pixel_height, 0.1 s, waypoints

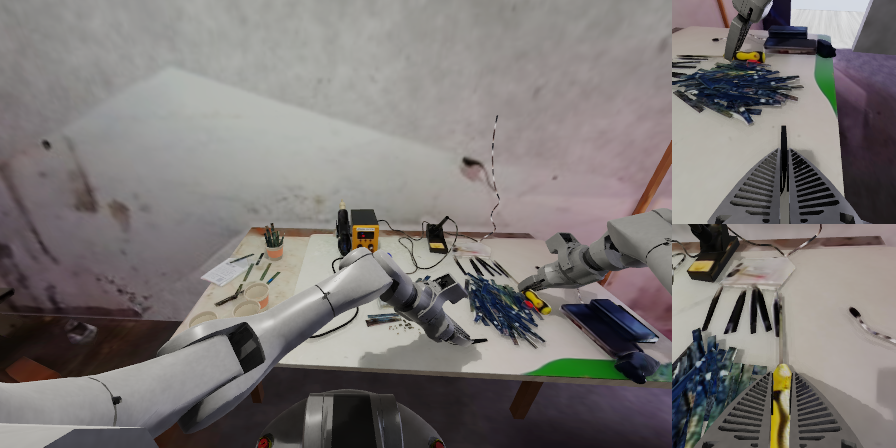R 582 560 657, -5 83 56, 100 6 1, 23. L 317 563 472, 71 69 11, 15 1 -99, 7. Base. Camera 583, 0 45 89, 100 1 0

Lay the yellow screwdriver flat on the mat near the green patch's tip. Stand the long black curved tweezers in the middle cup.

R526288023500502500492 L466339019499501500493 B499499500
